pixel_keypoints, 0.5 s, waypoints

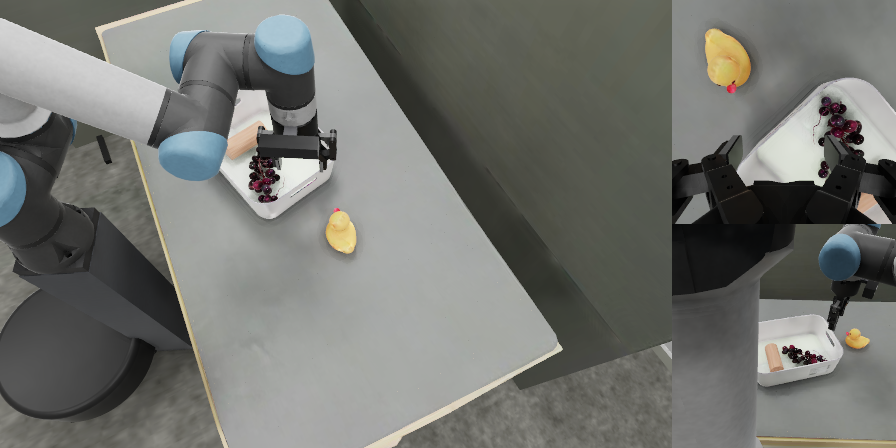R -67 -113 850, 0 45 89, -100 -6 3, 72. Camera 858, 0 -45 -89

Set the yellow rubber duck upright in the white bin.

R505432528530484524480479525
